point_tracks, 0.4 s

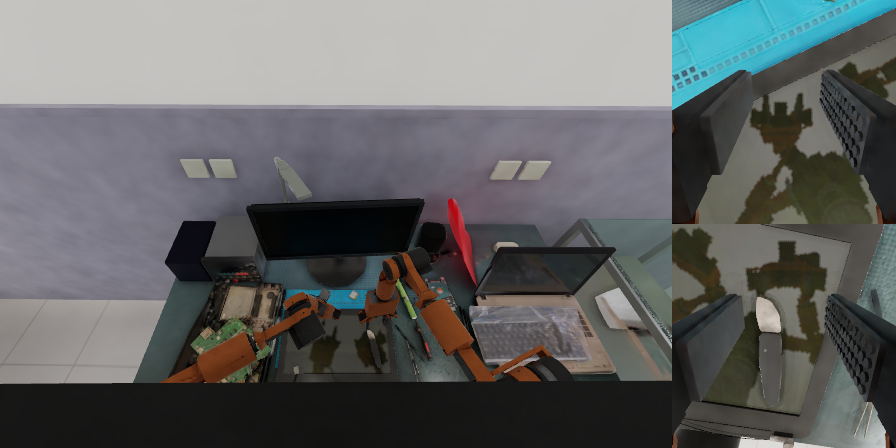R 124 312 915, 0 64 77, 98 -14 12, 49. L -26 270 921, 19 32 93, 90 31 -29, 41. Base. Camera 972, 0 -64 -77
0: (380.1, 307.1, 0.823)
1: (364.9, 325.0, 0.911)
2: (386.0, 321.1, 0.919)
10: (318.7, 307.2, 0.810)
11: (336.6, 313.2, 0.913)
12: (319.4, 305.5, 0.930)
base: (0.000, 0.000, 0.000)

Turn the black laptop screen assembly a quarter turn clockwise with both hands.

0: (378.1, 302.5, 0.835)
1: (363.0, 320.0, 0.925)
2: (384.5, 317.0, 0.931)
10: (318.3, 314.0, 0.796)
11: (336.0, 320.4, 0.897)
12: (317.5, 313.2, 0.914)
